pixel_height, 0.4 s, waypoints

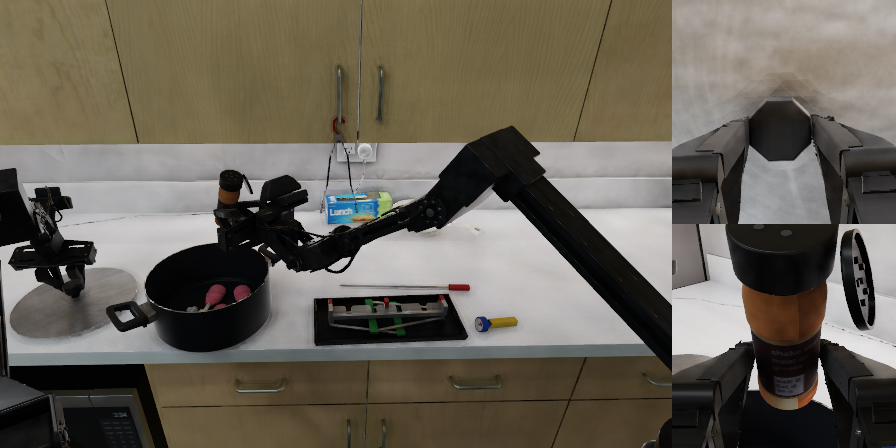R -203 348 709, -73 -8 68, 68 1 73, 37. L -571 545 740, -4 94 33, 99 -1 14, 34. Camera 591, 0 47 88, 100 0 0

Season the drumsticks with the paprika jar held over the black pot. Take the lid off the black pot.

R208207255500499501463 L072285046500500500466
